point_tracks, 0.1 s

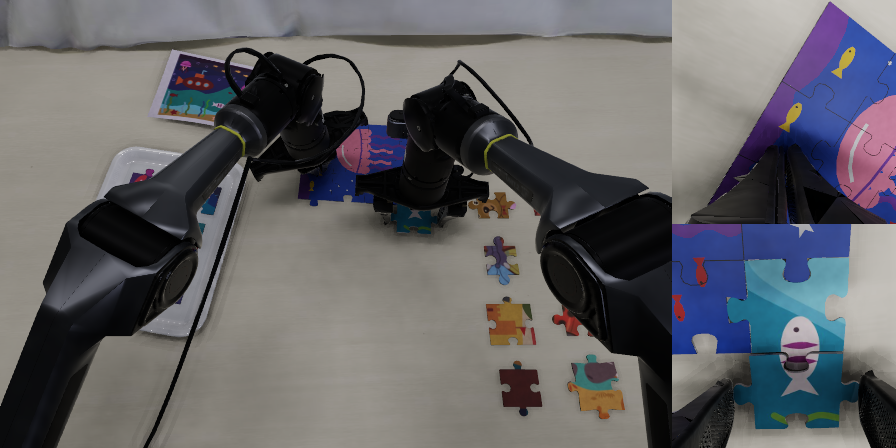R 106 -13 842, -1 46 89, 100 6 -2, 64. L -28 -85 881, 11 29 95, 89 -46 3, 4. Camera 754, 0 -47 -88
0: (426.8, 166.2, 0.735)
1: (383.6, 212.6, 0.843)
2: (446.1, 216.3, 0.841)
10: (302.1, 126.9, 0.766)
11: (323.8, 160.0, 0.881)
12: (308.8, 167.7, 0.880)

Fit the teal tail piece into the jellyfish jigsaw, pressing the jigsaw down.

0: (426.6, 167.8, 0.738)
1: (385.8, 214.5, 0.845)
2: (444.1, 217.8, 0.843)
10: (302.0, 133.9, 0.778)
11: (322.7, 167.5, 0.892)
12: (307.7, 175.1, 0.891)
